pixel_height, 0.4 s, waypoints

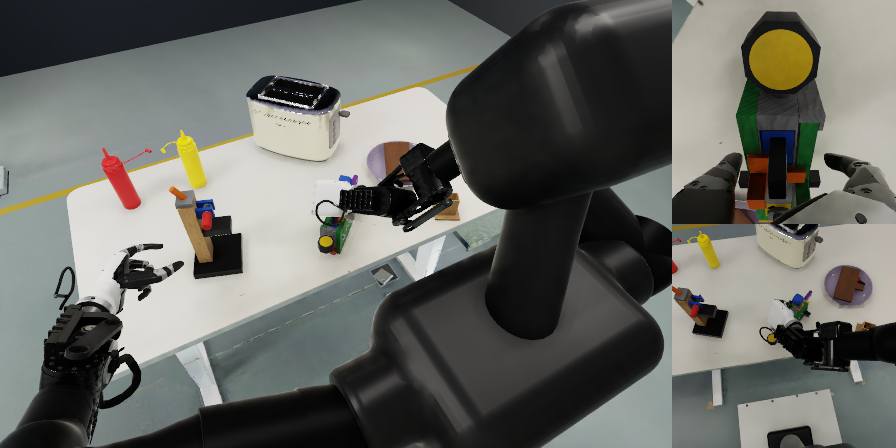R -2 736 662, 9 94 33, -95 -1 30, 62, tips -21 104 188, -19 181 201, -34 117 152, -55 123 145, -76 129 139. L -306 607 452, 72 13 68, -69 23 68, 71, tips 19 114 170, 20 214 181, 30 145 130, 52 150 125, 74 154 119. Camera 811, 0 75 66, 100 0 0

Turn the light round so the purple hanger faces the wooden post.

R336217075499500500464t500506499i498493501 L168255204500500500506t500500500i500500500l500500500
